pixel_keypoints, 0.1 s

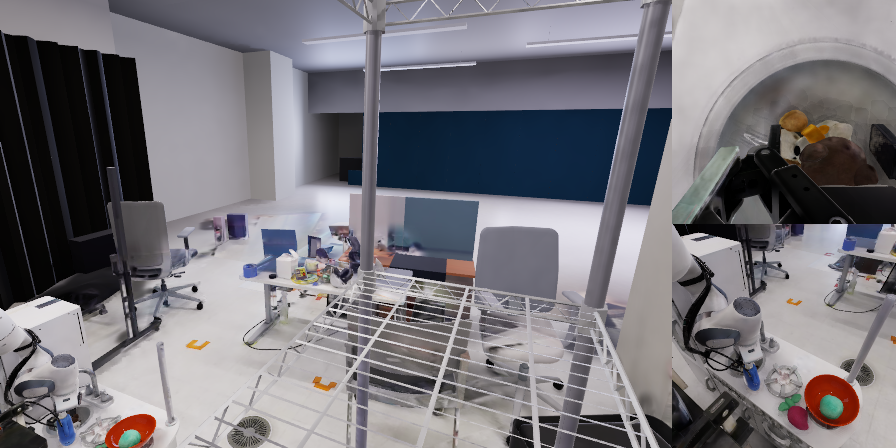R -1090 798 1421, -29 87 40, 10 -39 92, 66. Camera 1120, 0 -97 -25

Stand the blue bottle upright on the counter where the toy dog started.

R230762497223804499237780492
